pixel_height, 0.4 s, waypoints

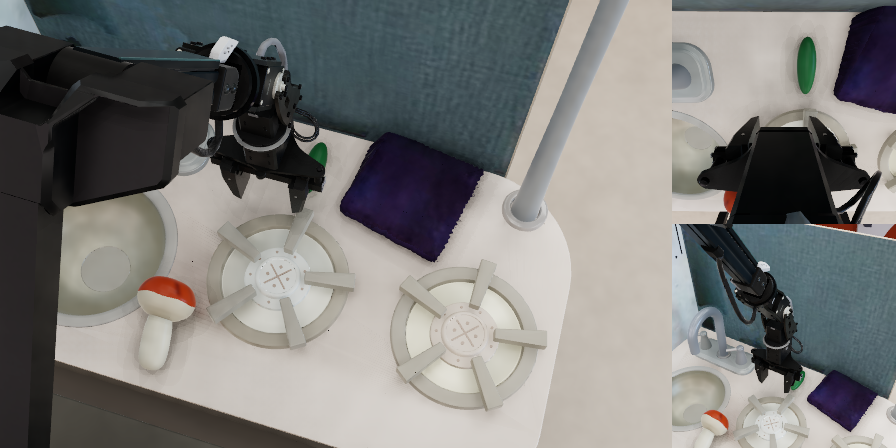R -59 669 360, 0 100 -1, 96 0 -29, 48. Camera 721, 0 90 44, 100 0 0

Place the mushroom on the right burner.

R196245065495501501508
